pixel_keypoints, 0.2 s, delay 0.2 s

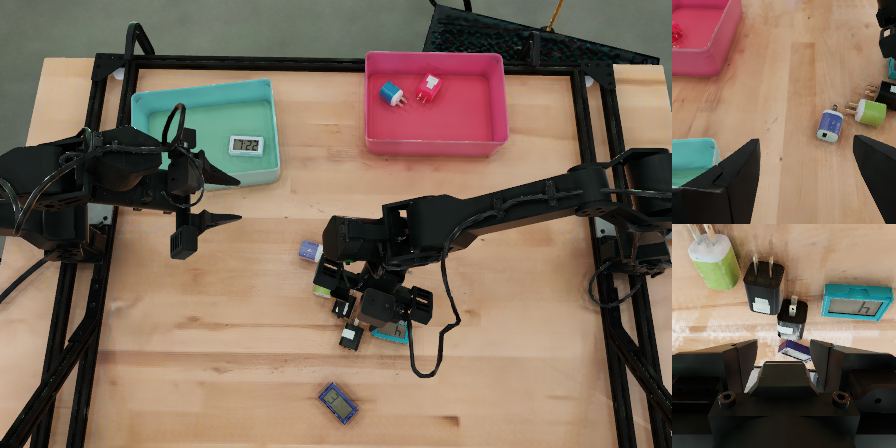R 33 147 827, -32 72 61, 93 35 8, 48. L -154 -36 782, 82 10 57, 9 95 -29, 49. Camera 899, 0 -29 -96

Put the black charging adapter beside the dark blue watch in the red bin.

R530591526495649542537669528 L315448500398499499396430501
